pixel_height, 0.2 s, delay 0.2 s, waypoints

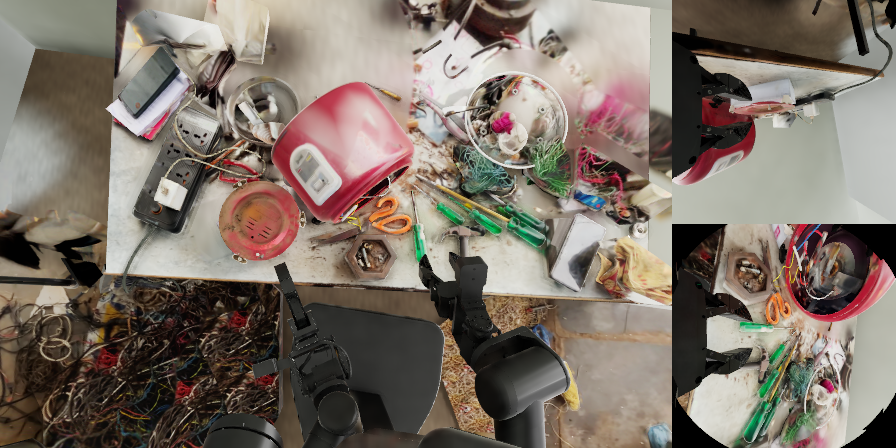R 232 895 70, -6 76 64, 100 0 9, 51. L -122 885 44, -39 12 91, 7 -99 16, 41. Camera 975, 0 99 17, 100 0 0

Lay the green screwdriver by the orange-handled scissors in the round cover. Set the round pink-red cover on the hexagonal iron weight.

R435260077499500500498 L283272086501497496494
